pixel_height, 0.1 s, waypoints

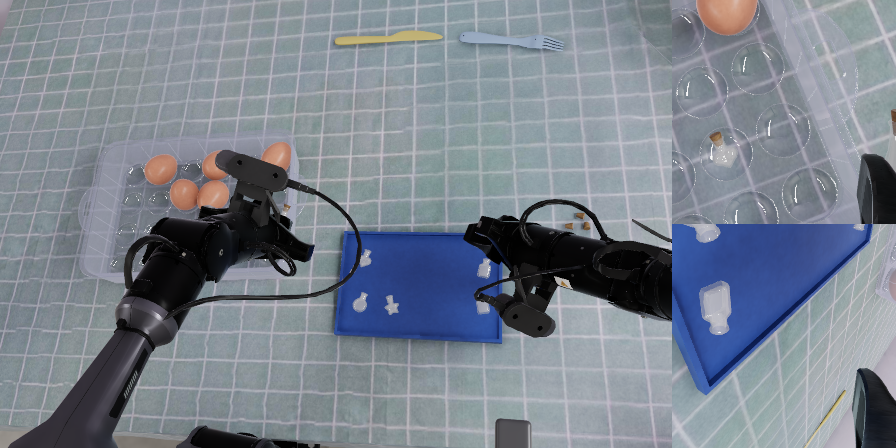R 16 763 299, -67 57 48, -60 -79 11, 13. L -233 746 330, 13 88 46, 91 8 -41, 14. Camera 863, -19 90 39, 98 21 0

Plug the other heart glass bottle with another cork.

R502228095486523494499 L234237102477496509494
